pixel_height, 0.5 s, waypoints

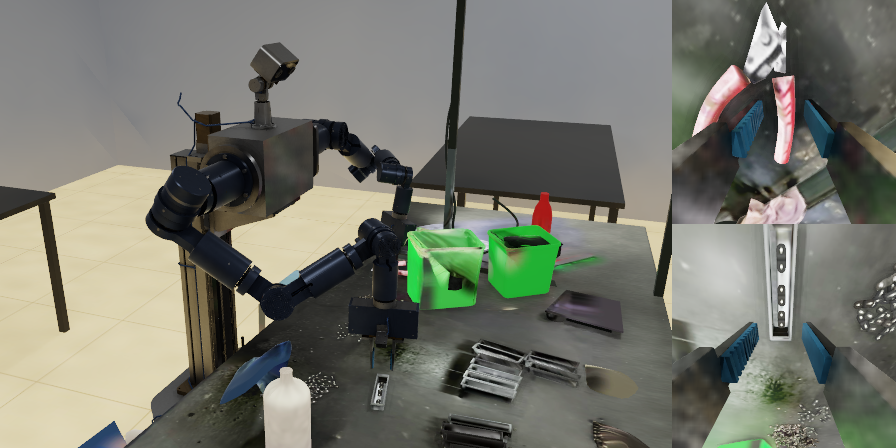R 111 841 1333, 0 100 1, -99 -1 17, 40. L 189 884 2048, -16 98 -8, -42 1 91, 39. Base. Camera 911, 0 34 94, 100 0 0

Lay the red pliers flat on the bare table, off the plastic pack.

R382363071500500500499 L391253056501500499521 B500500500
